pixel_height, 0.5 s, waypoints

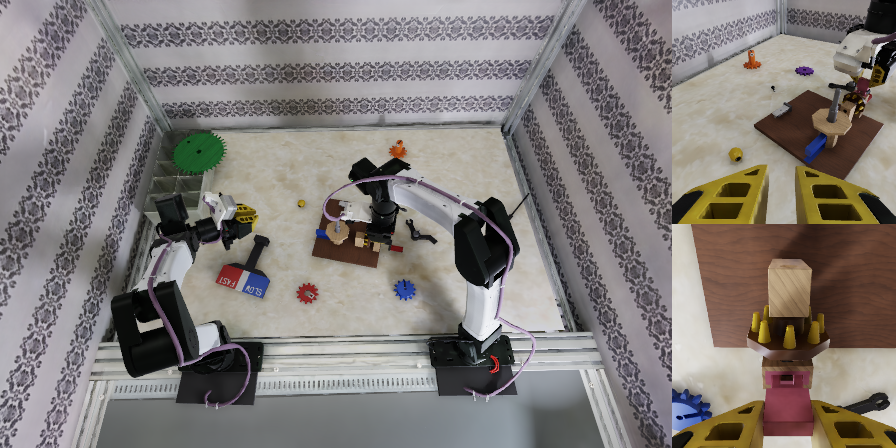R 109 863 470, 2 100 0, 20 -1 98, 21. L -209 772 469, 85 21 48, 49 -1 -87, 12. Camera 957, -1 87 50, 100 1 0

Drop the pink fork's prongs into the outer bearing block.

R379234084500500501489 L253216185500500500499
